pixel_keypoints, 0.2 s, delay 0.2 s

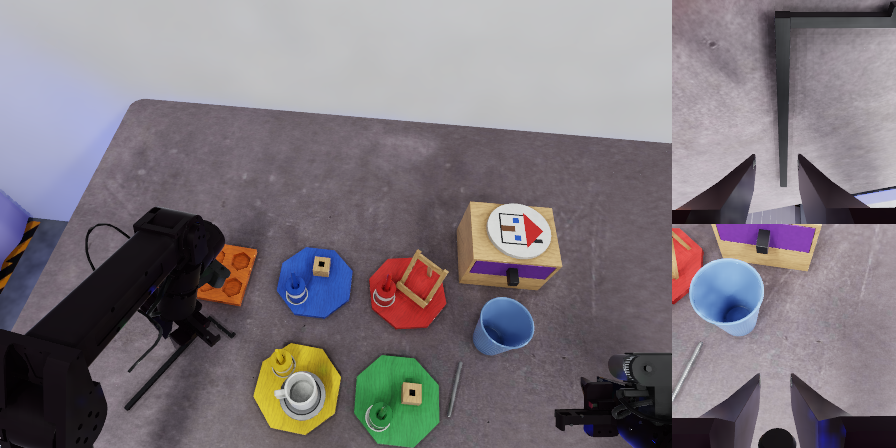R 331 207 550, 1 -8 100, 100 -2 -1, 20. L -279 196 733, -29 75 59, 80 53 -29, 27. Camera 782, -1 -51 -86

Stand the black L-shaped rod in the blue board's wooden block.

R828821500739741500774740500 L341604496347690491326662495
